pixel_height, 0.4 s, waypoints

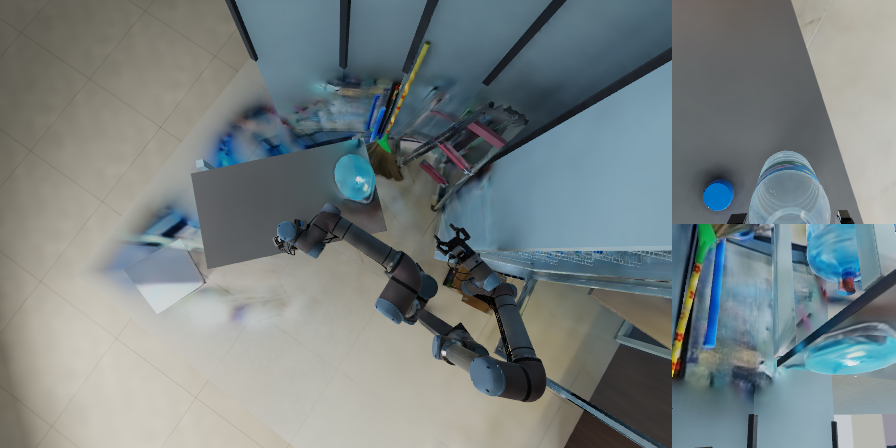R 500 1260 104, -52 36 77, -83 0 -56, 87. L -189 1329 83, 0 100 0, -10 0 -99, 50. Camera 1488, 0 99 10, 100 0 0

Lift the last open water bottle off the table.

R442230228 L298235159500500500450
